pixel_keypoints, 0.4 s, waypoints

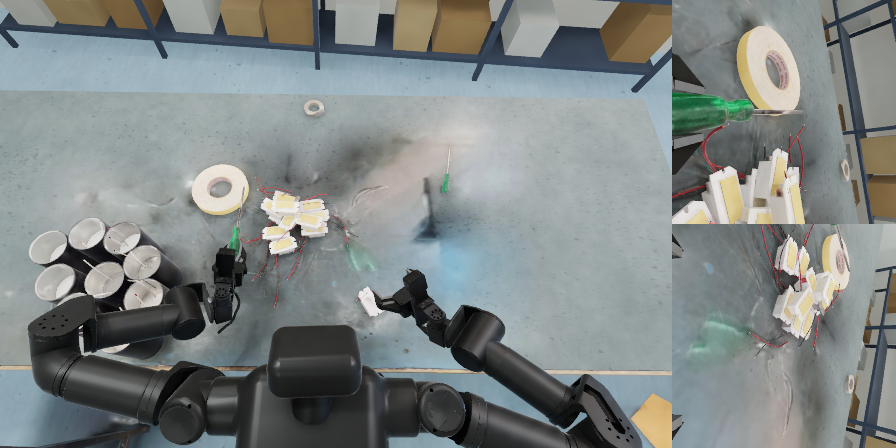R 149 158 1026, -46 -41 79, 84 -48 24, 107. L -308 81 1098, -7 -60 80, 98 11 16, 31. Camera 1132, 1 -43 -90

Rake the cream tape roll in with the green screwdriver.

R579620500535600501569567499 L402606556412564549406564556
